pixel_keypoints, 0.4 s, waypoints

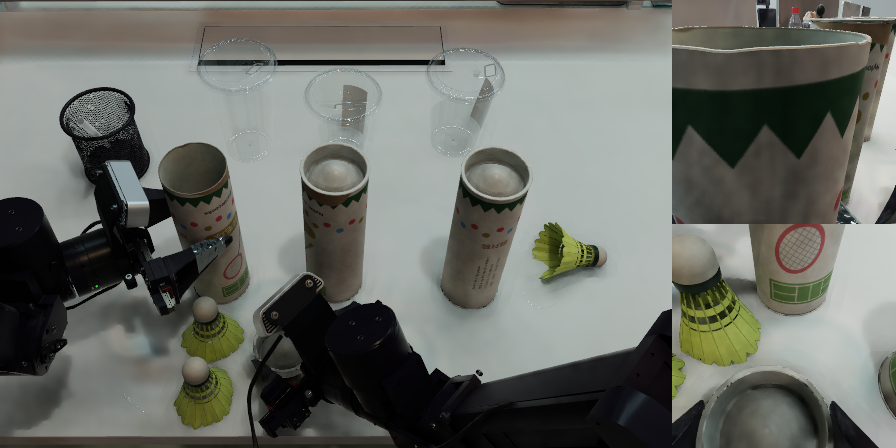R -55 129 750, -63 -15 76, 67 -60 44, 66. L -133 -5 730, 88 -35 31, 47 72 -52, 65. Camera 702, -1 -59 -81

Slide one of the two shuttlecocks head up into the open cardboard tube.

R525730473416724471483629481 L261556500381516515366471486
